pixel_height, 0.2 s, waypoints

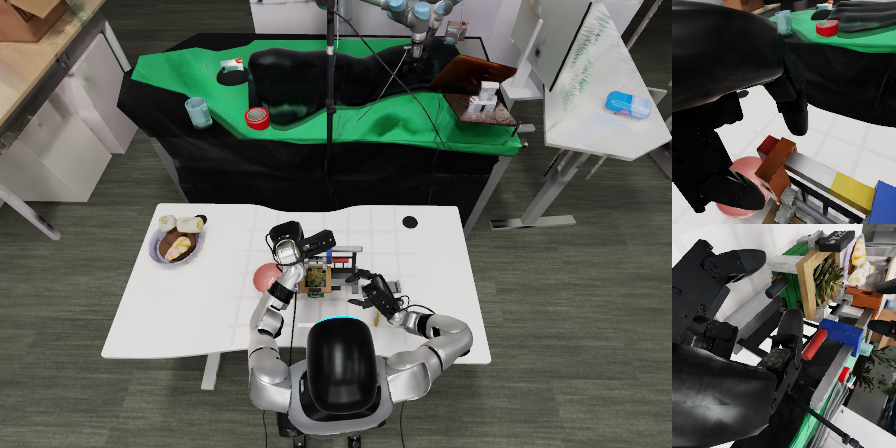R 34 976 438, -96 27 -2, -10 -29 95, 46, tips -9 59 129, -2 115 127, -44 50 62. L -106 910 544, 25 97 4, -1 4 -100, 57, tips -17 -52 128, -19 -122 126, -52 -47 58. Camera 1138, -1 82 57, 100 1 0

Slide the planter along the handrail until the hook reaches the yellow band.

R350290162500499500506t500501500i500499500 L302250217500500499497t500501500i500501500
